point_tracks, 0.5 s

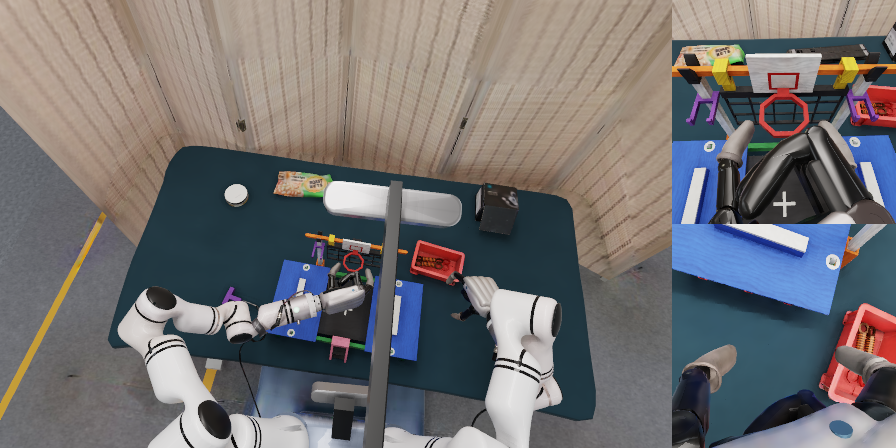R 307 197 1081, -41 30 86, -7 -95 30, 76, tips 13 81 137, 5 147 152, -8 77 94, -25 82 78, -43 75 77. L 40 118 1056, 17 -43 89, 98 19 -10, 64, tips 24 85 130, 44 139 145, 34 76 79, 51 74 70, 61 80 51. Camera 1205, 2 -46 -89
0: (486.1, 291.5, 0.978)
1: (456.0, 317.6, 1.067)
2: (450.4, 280.8, 1.096)
3: (0.013, 0.081, 0.137)
4: (0.005, 0.147, 0.152)
5: (-0.008, 0.077, 0.094)
6: (-0.025, 0.082, 0.078)
7: (-0.043, 0.075, 0.077)
10: (344.4, 297.5, 0.950)
11: (367.8, 273.3, 1.052)
12: (335.6, 266.6, 1.061)
13: (0.024, 0.085, 0.130)
14: (0.044, 0.139, 0.145)
15: (0.034, 0.076, 0.079)
16: (0.051, 0.074, 0.070)
17: (0.061, 0.080, 0.051)

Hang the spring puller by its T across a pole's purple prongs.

0: (486.1, 291.6, 0.978)
1: (456.2, 318.4, 1.066)
2: (450.3, 280.0, 1.096)
4: (0.005, 0.146, 0.152)
10: (341.9, 305.6, 0.925)
11: (367.1, 281.0, 1.029)
12: (330.9, 274.7, 1.038)
13: (0.024, 0.086, 0.130)
